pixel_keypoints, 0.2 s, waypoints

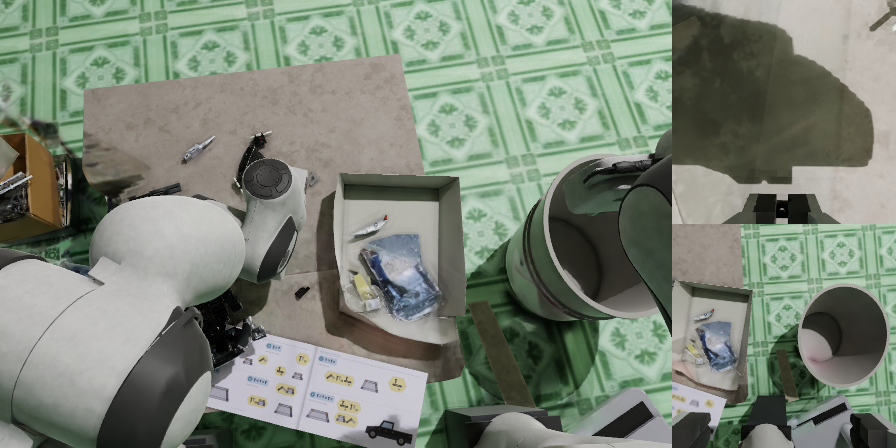R 342 -24 582, 2 28 96, 100 -9 1, 78. L -94 20 995, 1 30 95, 19 -94 29, 6. Camera 989, 0 -29 -96

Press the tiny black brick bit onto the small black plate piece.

R863406500 L447499479454520481452534483
